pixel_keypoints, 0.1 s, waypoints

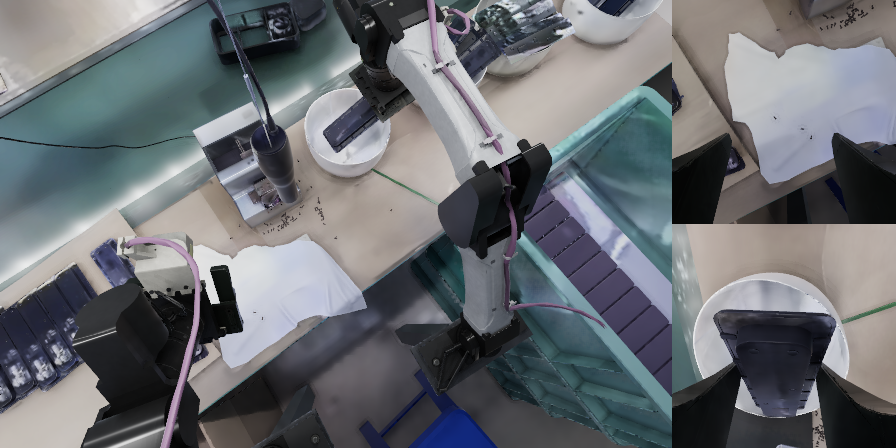R 76 -227 679, 24 -6 97, 54 84 -8, 56. L -196 107 544, -10 -47 88, 99 -13 4, 76. Camera 759, 0 -27 -96

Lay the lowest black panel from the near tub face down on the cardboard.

R561358400533365417559406429 L357678477424592479356584490
